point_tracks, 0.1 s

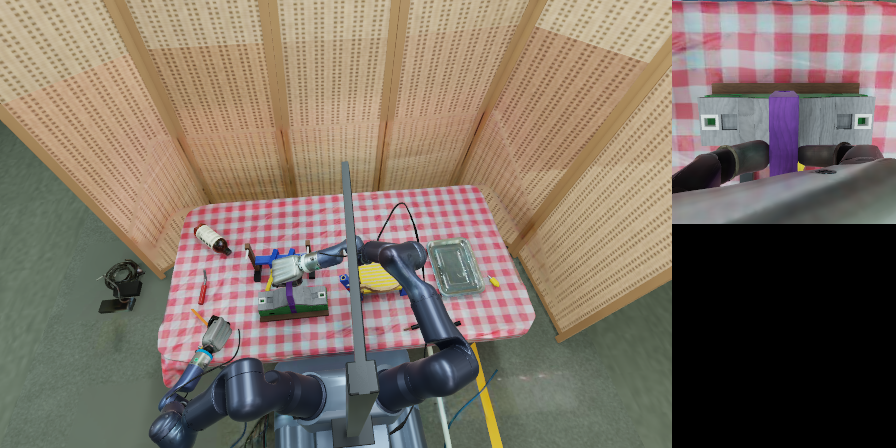R -157 204 1180, 3 70 71, -100 8 -4, 19, tips -10 93 116, -27 111 146, -30 76 98, -43 78 82, -58 81 72. L -446 385 1281, -45 12 88, 65 -64 42, 28, tips -3 91 118, 15 114 147, 17 78 90, 32 83 76, 51 85 69. Camera 1282, -2 -56 -83
0: (284.5, 262.4, 1.094)
1: (295.0, 284.0, 1.180)
2: (283.5, 285.1, 1.179)
3: (-0.010, 0.093, 0.116)
4: (-0.027, 0.111, 0.146)
5: (-0.030, 0.076, 0.098)
6: (-0.043, 0.078, 0.082)
7: (-0.058, 0.081, 0.072)
10: (219.1, 334.5, 1.175)
11: (219.2, 324.4, 1.291)
12: (208.8, 334.5, 1.271)
13: (-0.003, 0.091, 0.118)
14: (0.015, 0.114, 0.147)
15: (0.017, 0.078, 0.090)
16: (0.032, 0.083, 0.076)
17: (0.051, 0.085, 0.069)

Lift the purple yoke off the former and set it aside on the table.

0: (295.9, 255.4, 1.091)
1: (299.8, 279.5, 1.173)
2: (293.8, 279.1, 1.173)
10: (219.0, 330.9, 1.154)
11: (224.3, 318.0, 1.279)
12: (205.1, 338.0, 1.241)
13: (-0.002, 0.087, 0.125)
14: (0.015, 0.123, 0.149)
